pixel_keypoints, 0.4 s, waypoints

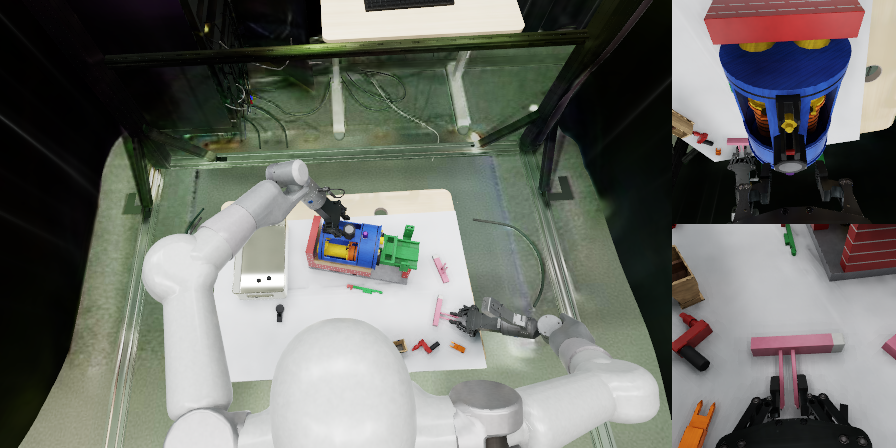R 355 282 1204, -82 1 57, 27 -87 41, 16. L 19 2 1112, 50 46 74, 18 -89 42, 43. Camera 1229, -2 -43 -90

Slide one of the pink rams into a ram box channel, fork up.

R666605408624614432624603424 L484469500509488498505514502
